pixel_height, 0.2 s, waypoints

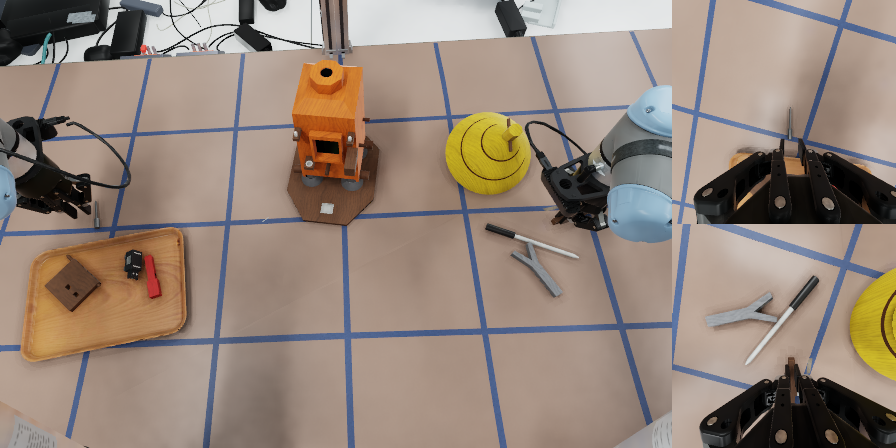R 400 768 363, 0 100 0, -31 0 95, 10. L -546 731 384, 0 100 0, 96 0 28, 25. Camera 798, -5 91 42, 100 5 0

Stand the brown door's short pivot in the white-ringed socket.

R562219023499500500490 L079210067500500500501
